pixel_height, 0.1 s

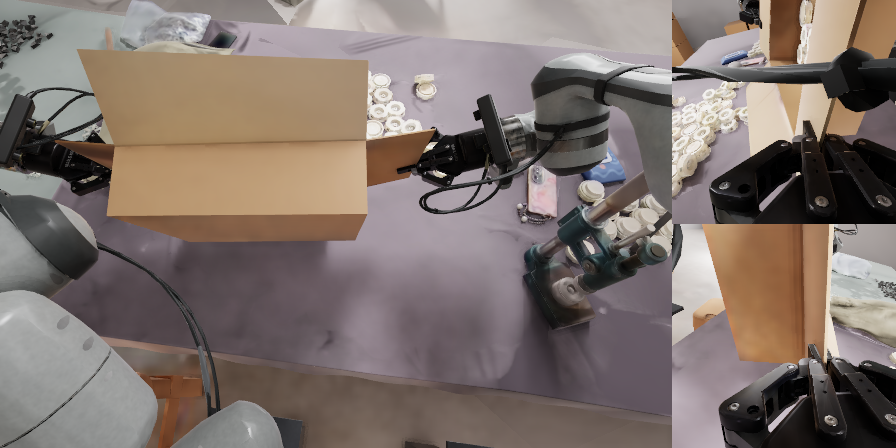R 134 572 413, -95 28 -11, -17 -23 96, 4. L -418 578 405, 95 29 -9, -16 22 -96, 5. Camera 848, 0 89 45, 100 0 0

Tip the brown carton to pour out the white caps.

R403162279484506500496 L125171276485488499495
